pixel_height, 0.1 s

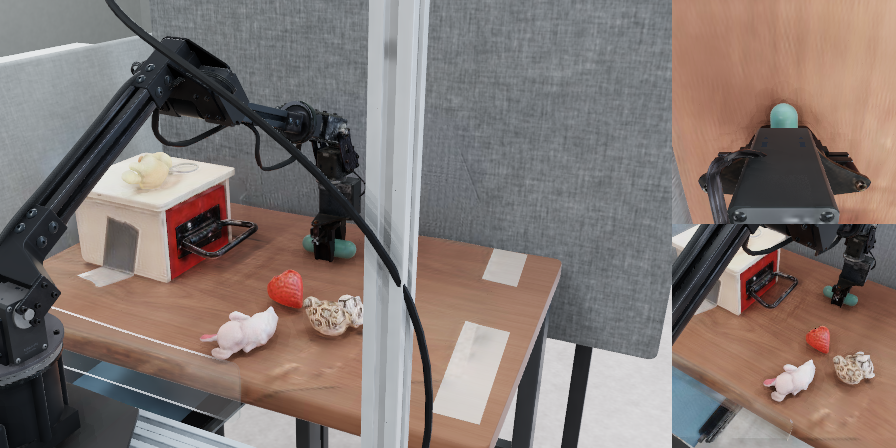R -8 389 874, 0 100 0, -40 0 -92, 22. Camera 402, 0 38 93, 100 0 0

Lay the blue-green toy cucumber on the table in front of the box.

R329237025500500500487
